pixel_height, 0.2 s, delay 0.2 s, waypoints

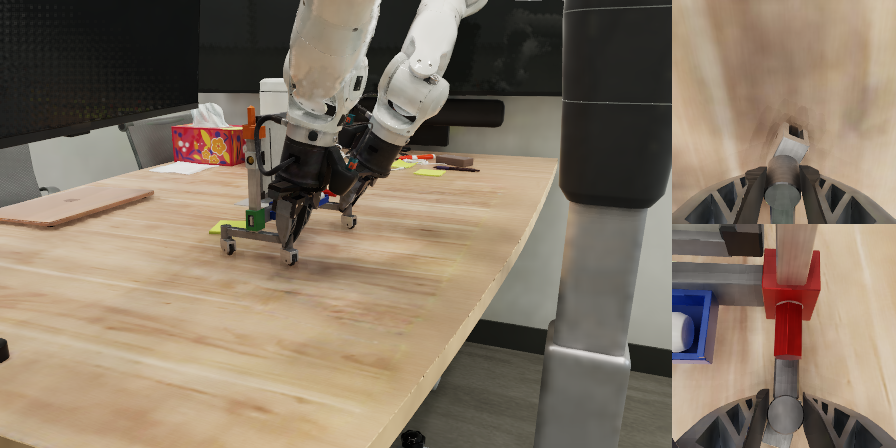R 24 249 1000, -45 86 24, 42 -3 91, 18. L -75 248 803, -23 97 9, -44 -2 -90, 18. Camera 294, 0 27 96, 100 0 0

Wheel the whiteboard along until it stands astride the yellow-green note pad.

R322200046500501500482 L262230046500499500482
